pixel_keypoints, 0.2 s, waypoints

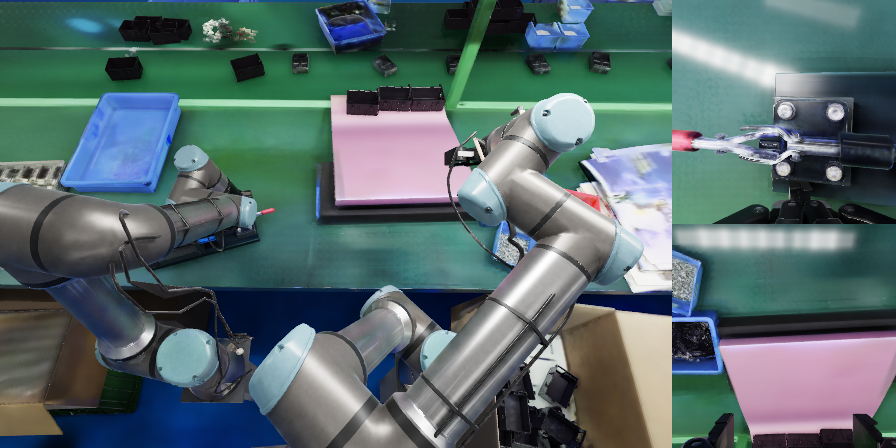R 295 -131 777, -2 1 100, -100 -2 -2, 87. L -303 -39 1166, 21 41 89, -92 39 4, 0. Camera 1039, 0 -49 -87

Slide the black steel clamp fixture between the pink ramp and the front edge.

L391457501405486500411482500
